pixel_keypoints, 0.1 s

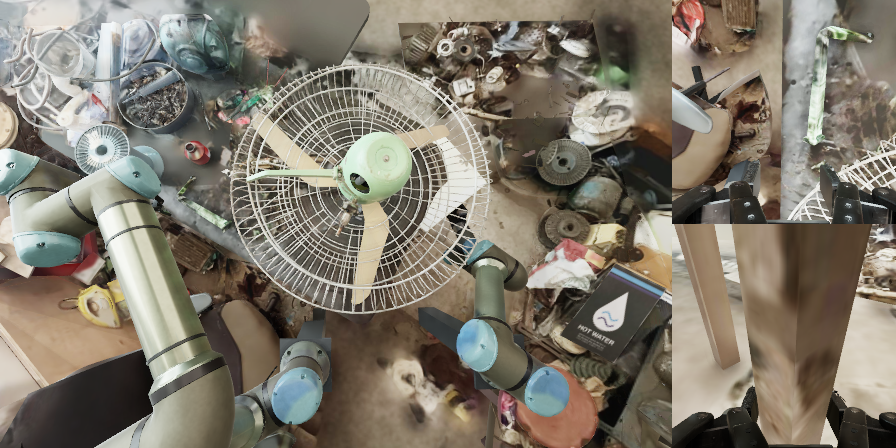R 597 -119 1634, -11 -76 64, 99 -14 0, 57. L -445 -4 778, 26 25 93, 50 -86 9, 52. Camera 1006, 1 -10 -99

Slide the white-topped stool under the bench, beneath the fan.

R617492500606467500612466500 L282477500334477501317518500
